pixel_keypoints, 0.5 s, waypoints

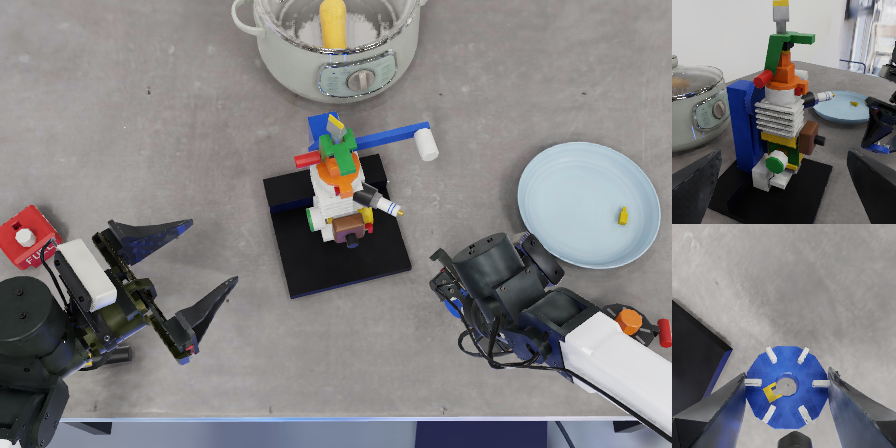R 157 95 856, -15 -1 99, 64 76 11, 49. L -136 33 706, 78 -51 37, 62 71 -33, 80. Camera 878, 0 -41 -91

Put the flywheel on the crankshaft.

R660531545579486498584511505 L267643500398603499343495501
